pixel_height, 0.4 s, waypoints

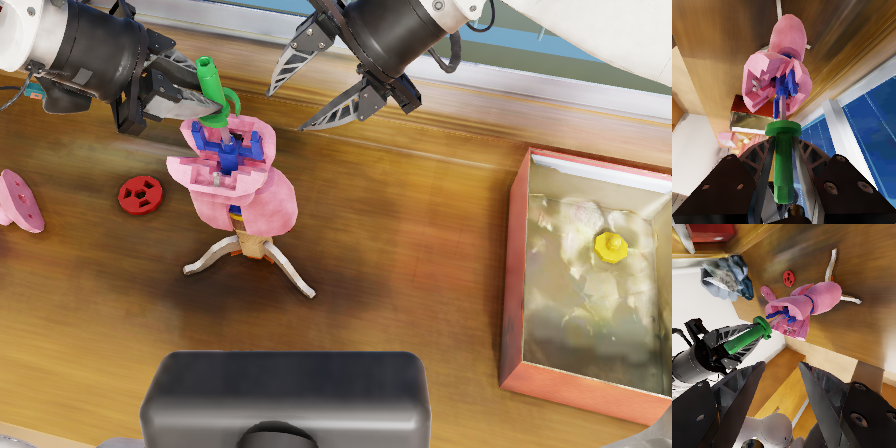R -45 463 389, -76 63 -19, 65 68 -35, 45. L -131 488 423, 70 69 19, -22 -4 97, 19. Camera 854, -1 87 49, 100 1 0

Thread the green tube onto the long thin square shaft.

R293105391500500500501 L212103354500500500481
